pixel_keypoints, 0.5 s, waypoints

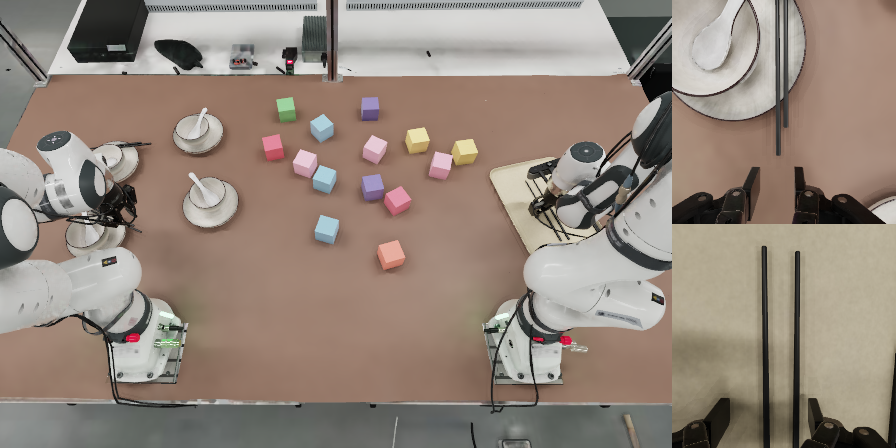R 690 -40 1257, 20 40 90, 94 -32 -7, 66. L -610 -16 1137, -1 47 88, 40 -81 43, 29. Camera 1119, 0 -45 -89

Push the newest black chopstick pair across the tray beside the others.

R727453504701486504729473504 L275460500301480502289504498
